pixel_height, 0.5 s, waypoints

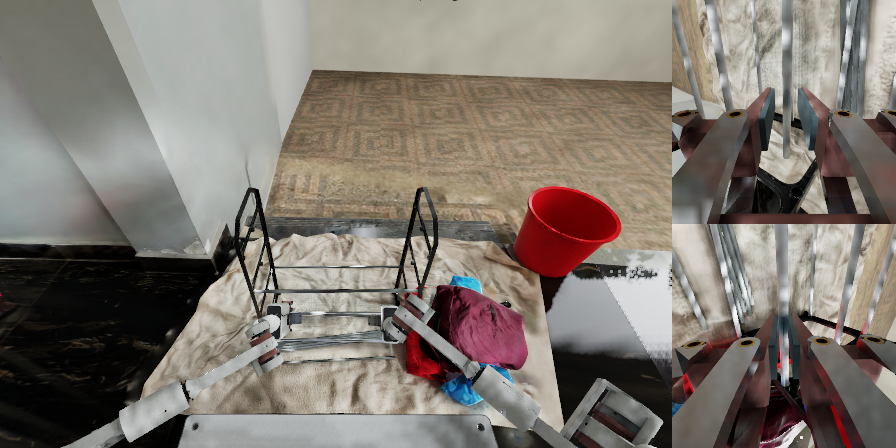R 148 877 481, 9 82 56, 2 -56 83, 8. L -139 888 496, 9 82 57, -1 57 -82, 21. Base. Camera 1051, 0 71 71, 100 0 0

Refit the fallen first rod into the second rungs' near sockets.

R386317174500500500492 L290314150500500500501 B500500500
